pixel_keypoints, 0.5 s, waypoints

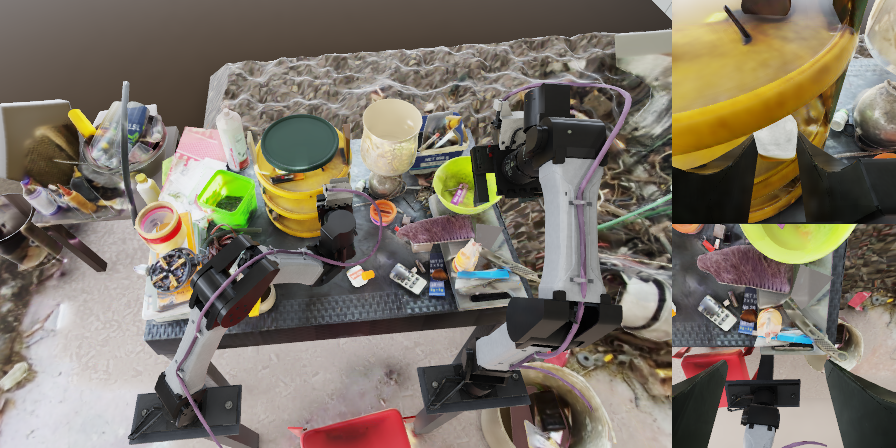R 317 -51 774, -2 11 99, 100 -8 3, 87. L -13 -71 1006, -15 -82 55, 99 -13 8, 33. Camera 924, -2 -55 -84

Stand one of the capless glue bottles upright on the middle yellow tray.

R675452519619469515672463518 L501524490508462493481466491
